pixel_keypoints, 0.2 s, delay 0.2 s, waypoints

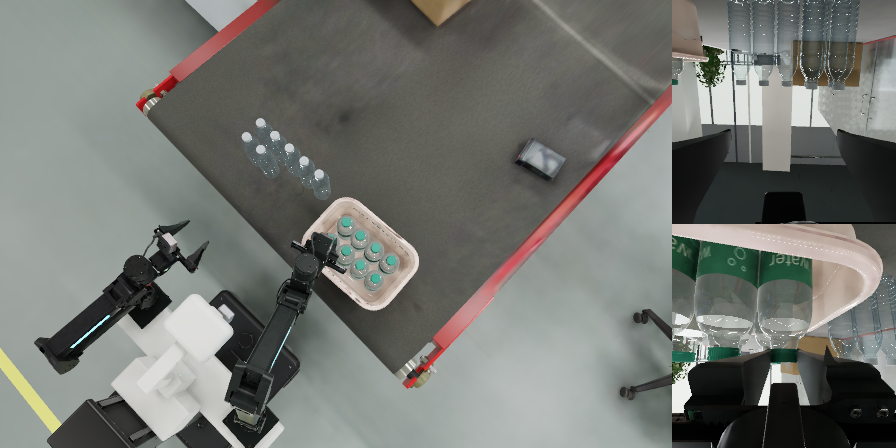R -18 47 1308, 42 -63 66, -88 -46 11, 27. L -409 29 1305, 72 -64 28, -69 -70 18, 84. Camera 1488, 0 -23 -97

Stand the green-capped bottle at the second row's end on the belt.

R474565485496525487490519485 L332555498
